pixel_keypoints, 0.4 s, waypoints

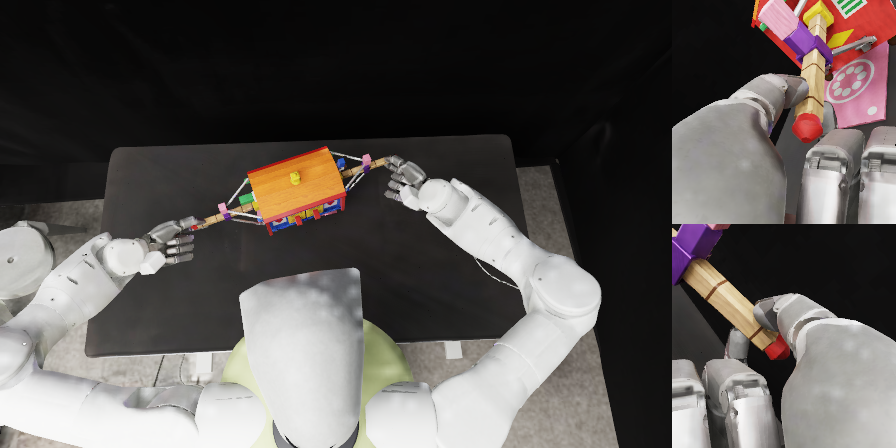R 127 -161 1156, -77 -60 21, 1 -33 -94, 13, tips -38 -82 195, -36 -101 195, -20 -74 103, 1 -77 96, 20 -84 87. L -314 -4 1095, 93 -36 12, 0 33 94, 13, tips -41 82 195, -40 103 195, -20 74 102, 0 76 96, 18 82 86. Camera 1217, 1 -33 -94

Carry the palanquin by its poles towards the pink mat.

R585443502548403498549398508m500500500 L319512507367486502366482513m500500500
